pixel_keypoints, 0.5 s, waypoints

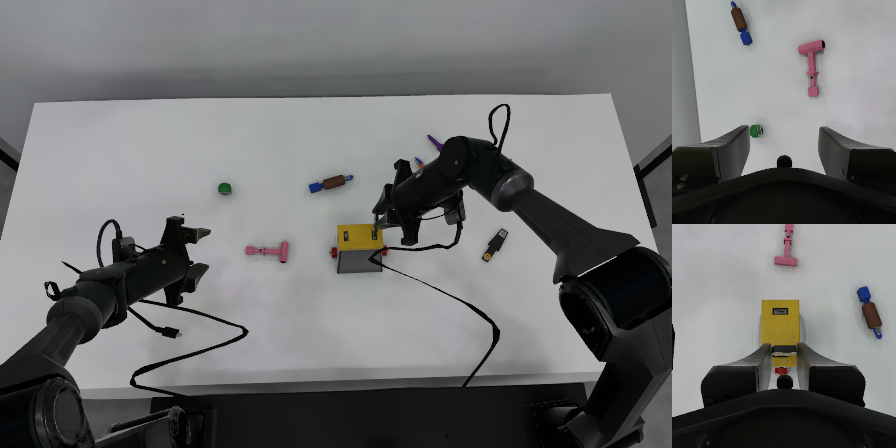R 80 -11 837, -47 35 81, -3 -93 37, 20. L -235 45 834, 33 -22 92, -10 96 26, 58. Camera 954, -2 -38 -93

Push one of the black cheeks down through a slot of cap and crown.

R586457520546506521545490512 L319570500365572501366504499
